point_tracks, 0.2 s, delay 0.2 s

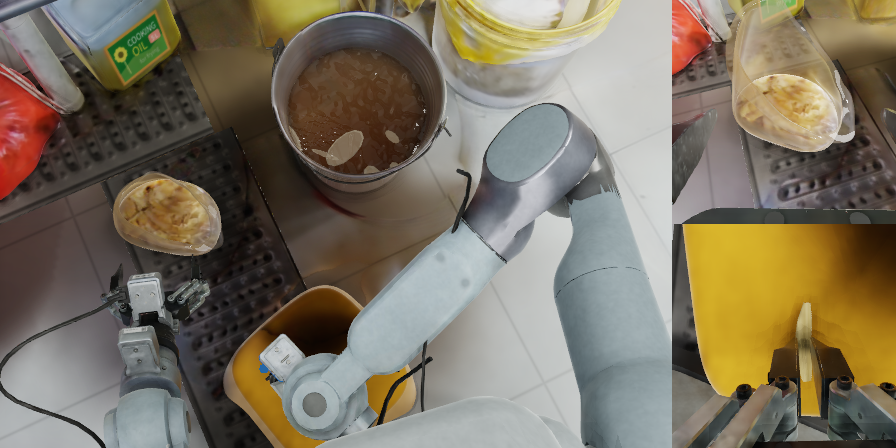R -24 262 1217, -3 24 97, 72 -67 19, 9. L -260 52 1220, -12 -66 74, 99 -13 5, 101. Camera 1437, 0 -26 -97
0: (320.7, 401.0, 1.101)
1: (312.5, 410.8, 1.215)
2: (327.0, 396.5, 1.220)
10: (154.4, 320.9, 1.130)
11: (199.2, 254.3, 1.222)
12: (115.9, 265.4, 1.217)

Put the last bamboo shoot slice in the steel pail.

0: (321.2, 395.1, 1.076)
1: (315.1, 403.4, 1.191)
2: (326.3, 392.4, 1.194)
